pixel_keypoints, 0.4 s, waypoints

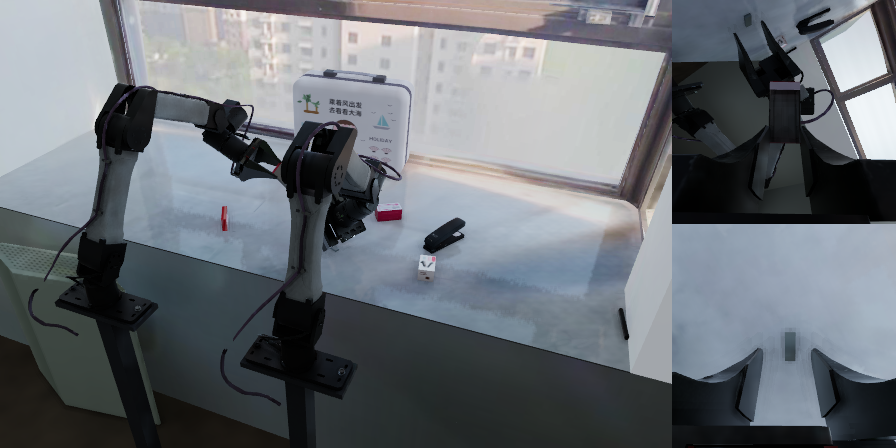R -7 42 1339, -46 32 83, 76 -33 55, 54. L -148 -131 1337, 82 56 7, 50 -78 37, 33. Camera 794, 0 -84 -55

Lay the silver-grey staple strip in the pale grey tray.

R521509507485539506510522508 L400379500445411499436430501
